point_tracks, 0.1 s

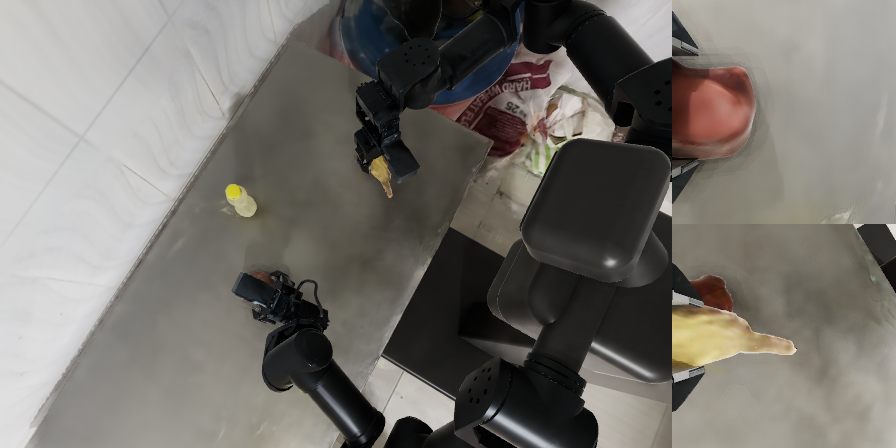R 94 -144 1011, 8 35 93, -88 46 -10, 45. L -164 164 1021, -49 -5 87, 43 -88 19, 77. Camera 1055, 0 -21 -98
0: (377.0, 133.9, 0.899)
1: (388.7, 155.8, 1.014)
2: (364.3, 168.1, 1.008)
10: (285.9, 304.7, 0.917)
11: (275.6, 275.4, 1.031)
12: (256.7, 313.0, 1.012)

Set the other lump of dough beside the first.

0: (379.1, 128.1, 0.906)
1: (390.3, 150.7, 1.021)
2: (366.5, 162.5, 1.015)
10: (285.9, 304.6, 0.917)
11: (274.6, 277.4, 1.030)
12: (257.8, 310.8, 1.013)
